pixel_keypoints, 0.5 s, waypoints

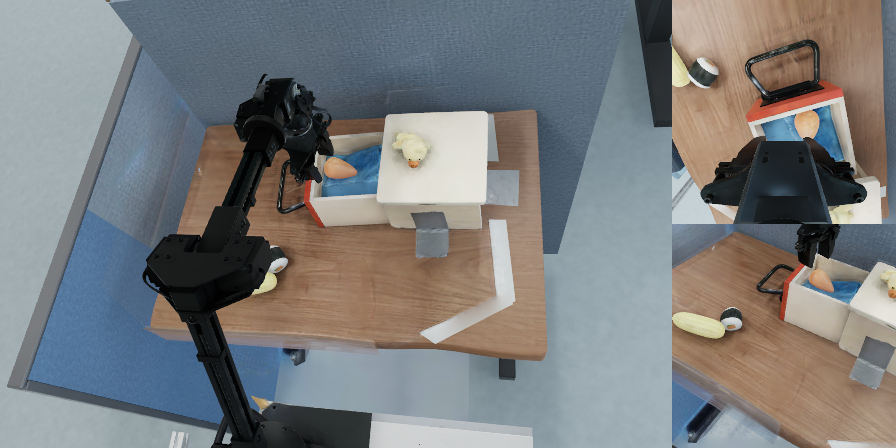R -26 -87 787, 24 44 87, 35 -87 34, 40. Camera 767, -24 -43 -87

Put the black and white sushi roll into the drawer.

R401437510411515523457481495
